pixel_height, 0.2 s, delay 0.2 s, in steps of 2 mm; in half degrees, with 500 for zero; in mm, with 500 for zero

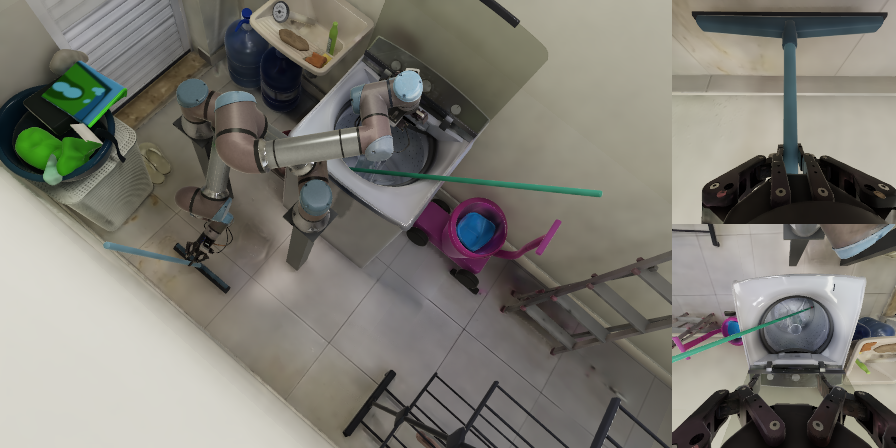R 428 1140 778, 31 88 36, -77 2 63, 87. L -412 2108 433, -58 36 -73, 78 -1 -63, 24. Camera 2448, 15 94 30, 99 -16 0

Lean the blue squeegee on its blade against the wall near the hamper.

L188264162501501499476
